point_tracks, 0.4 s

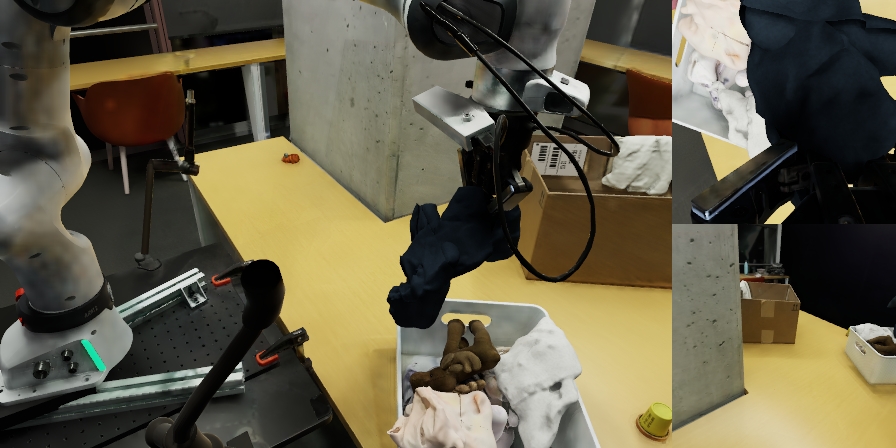R 211 -10 669, 0 84 55, -30 -52 80, 16. Camera 803, 0 -84 -55
0: (499.4, 138.4, 0.603)
1: (490.0, 223.4, 0.654)
2: (476.2, 210.5, 0.683)

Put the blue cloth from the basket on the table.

0: (493.9, 135.9, 0.611)
1: (482.0, 217.1, 0.669)
2: (474.5, 210.1, 0.685)
